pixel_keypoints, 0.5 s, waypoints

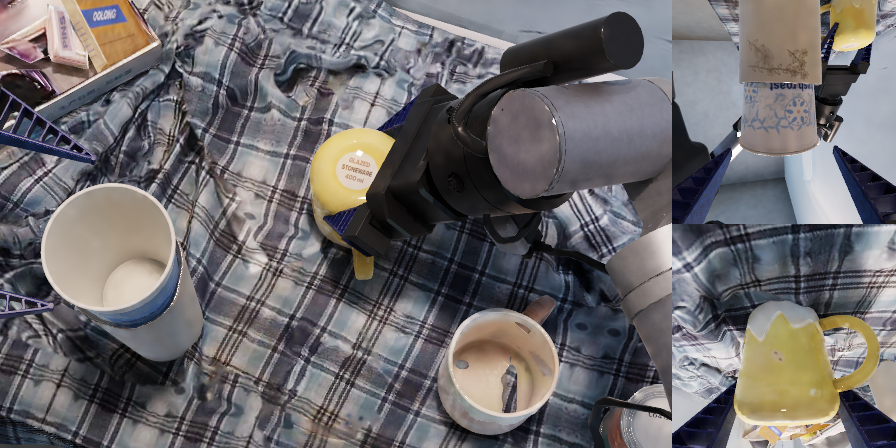R 18 -38 876, -45 9 89, -45 83 -32, 83. L -181 4 672, 94 26 21, 18 -92 34, 103. Camera 871, 0 -35 -94

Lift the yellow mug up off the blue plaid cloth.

R601378460545354461501473468 L094435500252378501200646499
